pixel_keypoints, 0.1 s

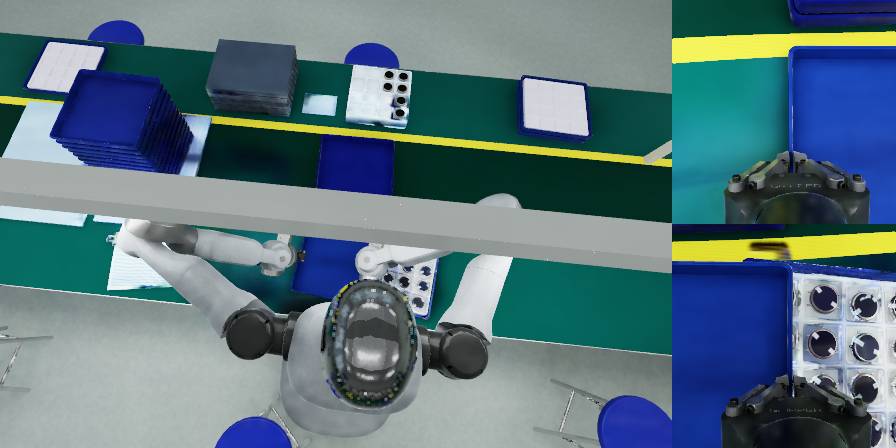R 146 159 1296, 16 17 97, 97 17 -19, 6. L -132 110 1350, 18 4 98, 97 17 -19, 6. Camera 1329, 1 -34 -94

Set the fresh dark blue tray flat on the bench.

R540563494537564495541566497 L457543480467542484463540482
